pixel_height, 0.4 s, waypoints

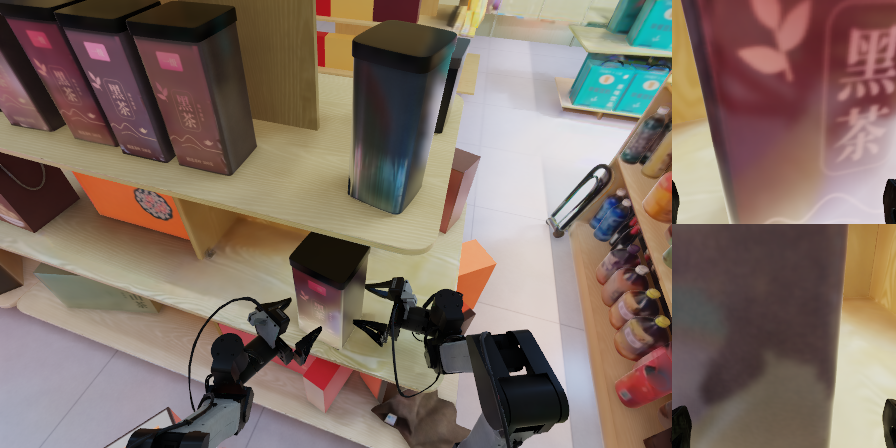R 70 715 448, -95 0 31, 31 1 95, 97. L -75 707 412, 70 0 72, 72 2 -70, 98. Camera 794, 0 71 71, 100 0 0

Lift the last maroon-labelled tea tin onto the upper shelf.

R367307080500498500501 L302322078495499498500
